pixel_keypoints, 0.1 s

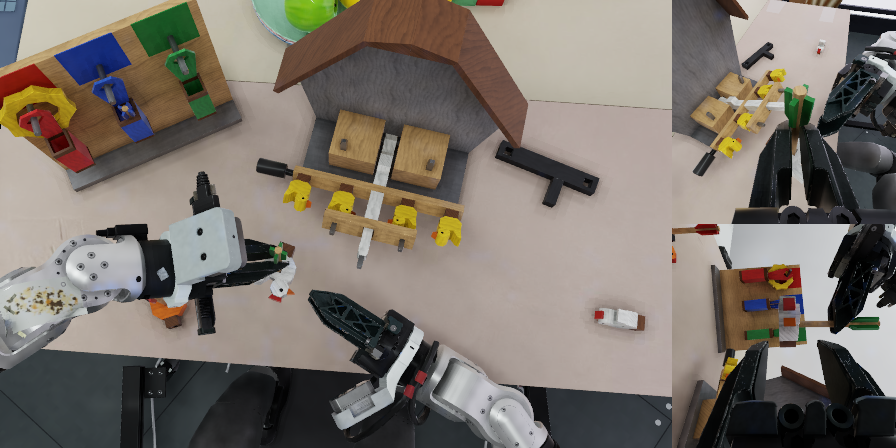R -16 78 642, -84 -54 7, 8 -24 -97, 37. L -56 33 598, 85 -4 53, 19 95 -24, 6. Camera 820, 0 -24 -97

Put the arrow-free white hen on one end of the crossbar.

R582716500480624504483612497 L311565501441563502437532499
